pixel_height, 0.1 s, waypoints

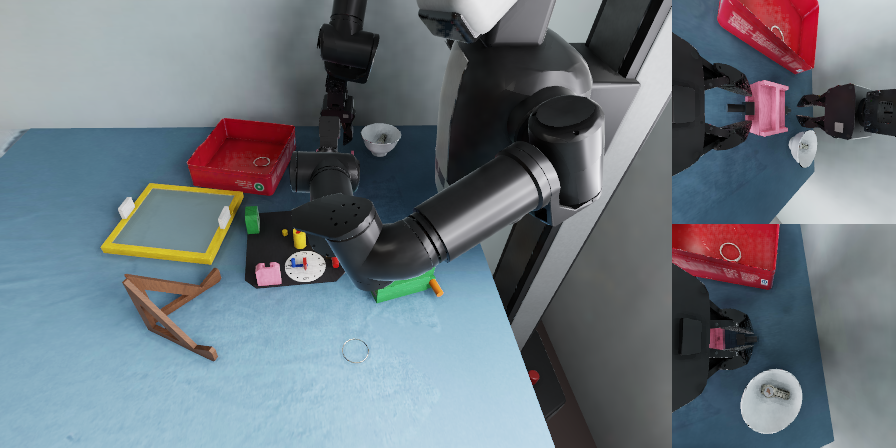R 9 664 1062, 3 94 34, 99 1 -12, 23. L -8 681 912, 6 61 79, 100 0 -8, 48. Camera 724, 0 68 73, 100 0 0

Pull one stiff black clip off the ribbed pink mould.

R338133075509516505501 L333177043500500500455
